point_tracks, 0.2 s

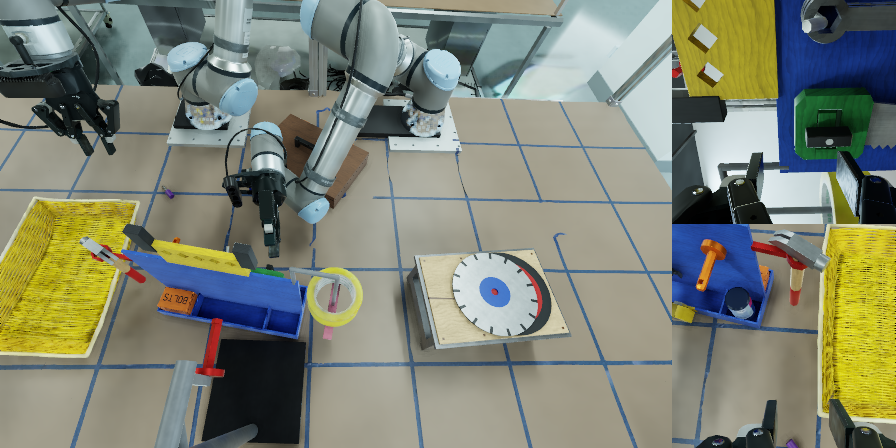R -471 -150 626, -2 75 66, -99 6 -9, 39. L -128 47 630, 14 87 -48, -4 48 87, 53. Camera 813, 5 -48 -87
0: (65.8, 85.6, 0.547)
1: (114.7, 148.1, 0.629)
2: (82.9, 149.2, 0.623)
10: (269.5, 197.8, 0.688)
11: (274.3, 254.9, 0.663)
12: (269.1, 239.5, 0.598)

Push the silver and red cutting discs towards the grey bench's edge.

0: (65.8, 85.6, 0.547)
1: (114.5, 148.0, 0.629)
2: (83.0, 149.2, 0.623)
10: (280.5, 191.6, 0.657)
11: (287.5, 253.2, 0.656)
12: (282.8, 237.1, 0.568)
